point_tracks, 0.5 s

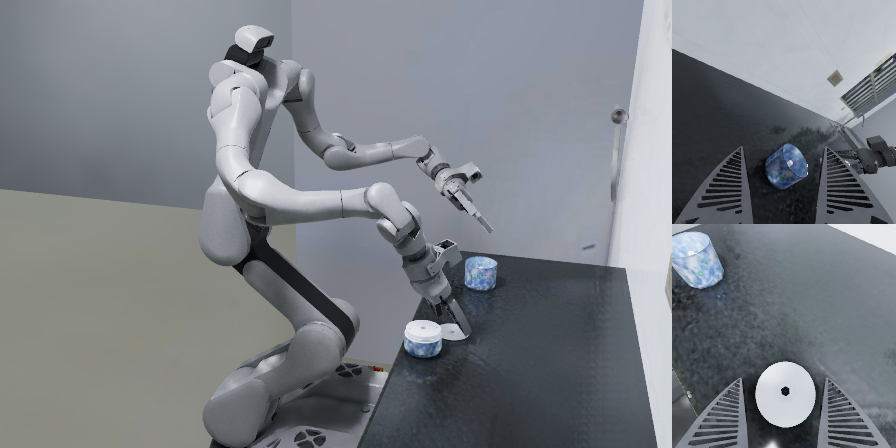R 287 240 1792, 43 73 54, 50 30 -81, 100. L 431 -10 2158, 34 60 -73, -58 -47 -66, 100. Base. Camera 874, 0 -94 -34
0: (434.9, 288.3, 1.728)
1: (437.3, 311.8, 1.840)
2: (468.1, 331.5, 1.744)
10: (462.3, 197.6, 2.245)
11: (471.8, 210.9, 2.118)
12: (490.0, 230.3, 2.197)
base: (0.000, 0.000, 0.000)

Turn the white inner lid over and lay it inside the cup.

0: (436.2, 290.6, 1.726)
1: (438.9, 314.1, 1.838)
2: (469.9, 333.8, 1.740)
10: (462.3, 197.7, 2.245)
11: (471.7, 210.8, 2.118)
12: (490.2, 230.4, 2.198)
